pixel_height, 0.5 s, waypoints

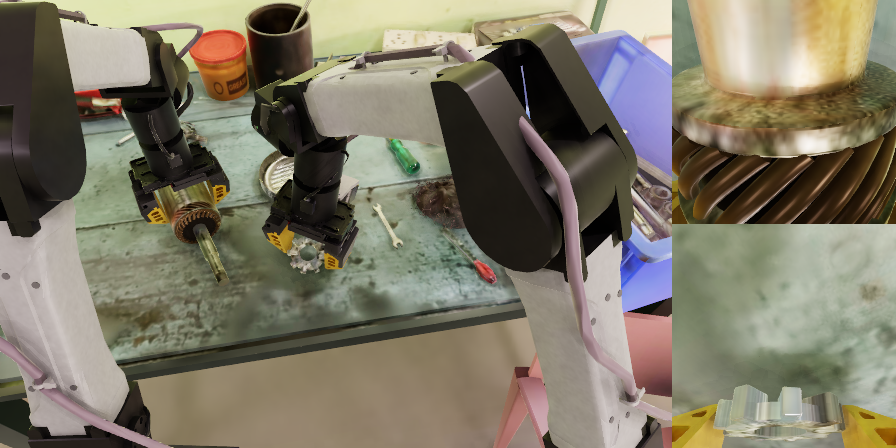R -48 525 364, -14 98 -12, 92 8 -39, 56. L -232 527 452, 1 100 -3, 88 1 47, 70. Camera 561, -2 79 62, 100 2 0

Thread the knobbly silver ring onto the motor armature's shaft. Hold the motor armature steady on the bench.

R298251064527477503459 L188205035501472502459
